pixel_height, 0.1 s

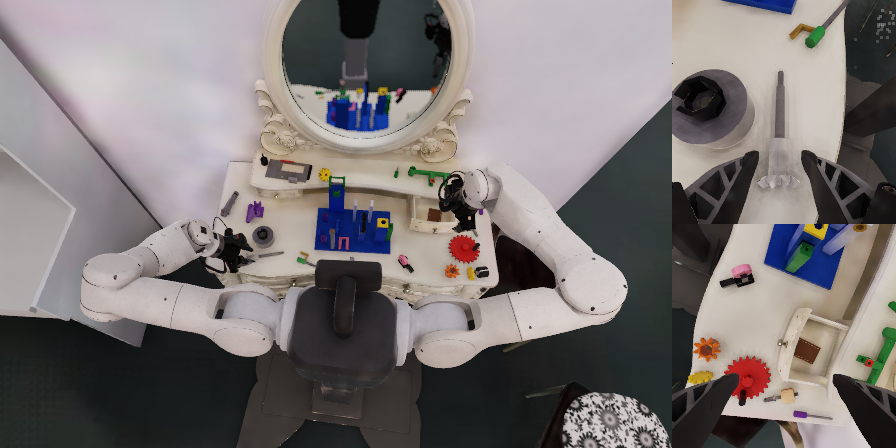R 351 1010 568, -9 98 20, -23 -21 95, 82. L -277 1204 517, 50 85 14, 24 2 -97, 37. Camera 1242, 1 88 47, 100 -1 0

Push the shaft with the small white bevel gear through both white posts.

R453214232500500500500 L251256032501500499500
